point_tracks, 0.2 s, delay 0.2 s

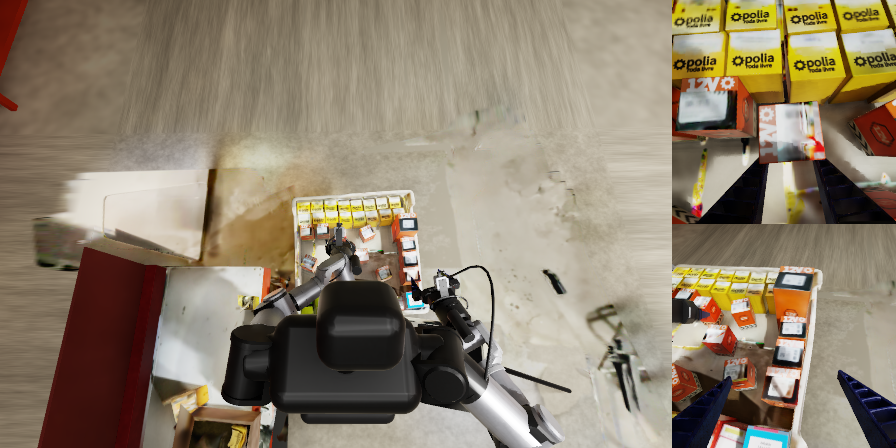R 329 188 1186, -24 -58 78, 96 -26 10, 103. L 19 73 1417, -1 -38 92, 100 -4 -1, 44. Camera 1450, -1 -30 -95
0: (442.1, 300.2, 1.093)
1: (410.1, 279.9, 1.180)
2: (441.6, 270.6, 1.192)
10: (341.0, 253.4, 1.306)
11: (347.7, 240.3, 1.417)
12: (333.1, 240.9, 1.417)

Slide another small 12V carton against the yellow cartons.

10: (333.9, 250.0, 1.309)
11: (339.5, 237.4, 1.421)
12: (327.4, 238.0, 1.421)
